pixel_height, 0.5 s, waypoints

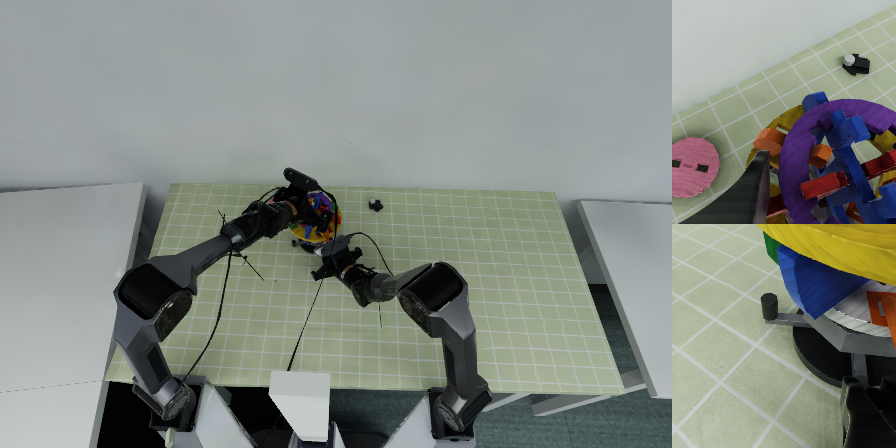R -9 910 510, -45 53 72, 85 0 53, 13. L -41 775 568, 40 66 63, 84 0 -54, 100. Camera 944, 2 83 55, 100 -2 0

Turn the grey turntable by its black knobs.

R326253034500500500499 L308207188501500500501
